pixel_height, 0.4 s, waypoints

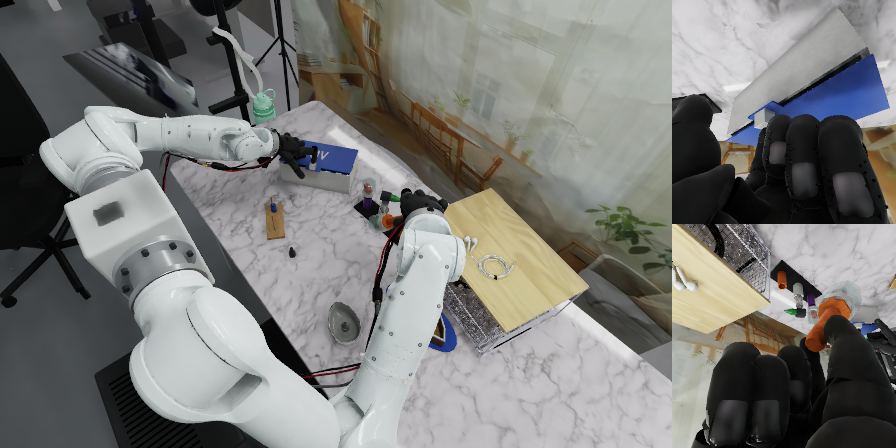R 146 646 504, -51 75 42, -60 4 -80, 15, tips 6 -128 191, 20 -143 182, 11 -119 114, 15 -111 103, 21 -115 96. L -108 832 850, 28 94 -20, 46 5 89, 60, tips -48 119 204, -38 186 204, -11 118 119, -7 114 105, 2 117 92. Camera 964, 0 80 60, 100 0 0

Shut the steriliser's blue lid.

R398219307480498471485t500500500i500500500r500500500l500500500 L303168132500500500502t501500500i501499500l500500500
